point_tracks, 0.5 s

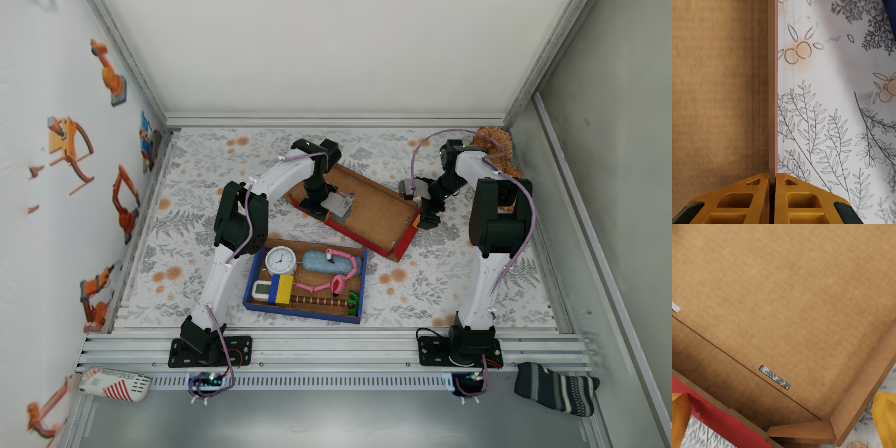R 227 -41 1061, -49 46 74, -4 -86 51, 92. L -32 -20 1060, 18 63 75, -53 71 -46, 2. Camera 946, 0 -50 -87
0: (443.8, 187.5, 0.973)
1: (417.3, 226.4, 1.033)
2: (411.6, 194.0, 1.090)
10: (315.7, 187.6, 0.970)
11: (322.9, 219.6, 1.055)
12: (327.1, 214.2, 1.065)

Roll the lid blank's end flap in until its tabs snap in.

0: (456.7, 176.8, 1.006)
1: (434.2, 218.4, 1.054)
2: (422.2, 188.9, 1.117)
10: (316.7, 187.2, 0.971)
11: (325.3, 218.2, 1.058)
12: (329.0, 213.2, 1.067)
